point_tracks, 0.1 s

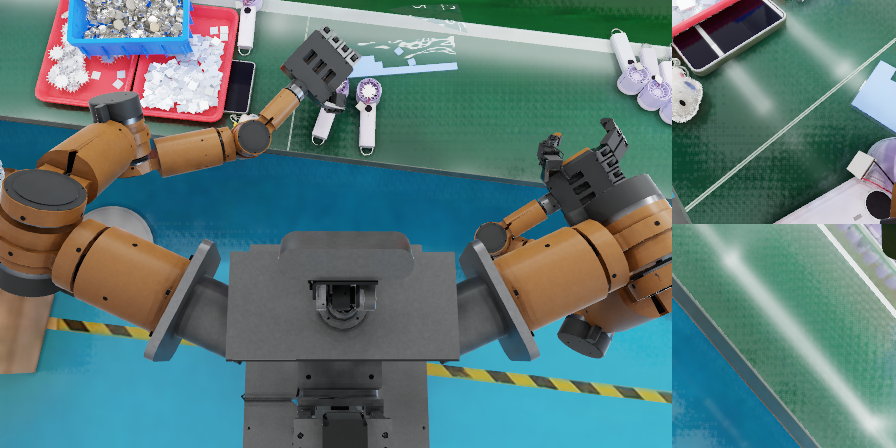R 564 -199 1308, 0 -63 78, -100 1 1, 91, tips -95 -65 156, -133 -159 151, -109 -180 149, -37 -91 43, -19 -109 35. L -7 -367 1406, -8 7 99, 9 -99 7, 40, tips -93 74 149, -108 127 143, -71 132 147, -37 90 43, -19 109 35. Camera 1358, 1 -23 -97
0: (593.9, 167.1, 1.214)
1: (599.3, 138.9, 1.307)
2: (551.8, 139.8, 1.309)
3: (-0.095, -0.065, 0.156)
4: (-0.133, -0.159, 0.151)
5: (-0.109, -0.180, 0.149)
6: (-0.037, -0.091, 0.043)
7: (-0.019, -0.109, 0.035)
10: (337.0, 62.2, 1.287)
11: (334.2, 67.5, 1.409)
12: (332.0, 90.6, 1.404)
13: (-0.093, 0.074, 0.149)
14: (-0.108, 0.127, 0.143)
15: (-0.071, 0.132, 0.147)
16: (-0.037, 0.090, 0.043)
17: (-0.019, 0.109, 0.035)

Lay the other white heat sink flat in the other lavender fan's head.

0: (593.9, 167.1, 1.214)
1: (599.3, 138.9, 1.307)
2: (551.9, 139.7, 1.309)
6: (-0.038, -0.091, 0.042)
7: (-0.019, -0.109, 0.034)
10: (337.0, 62.2, 1.287)
11: (334.2, 67.8, 1.409)
12: (332.0, 90.3, 1.404)
13: (-0.094, 0.074, 0.149)
14: (-0.107, 0.127, 0.143)
16: (-0.037, 0.091, 0.042)
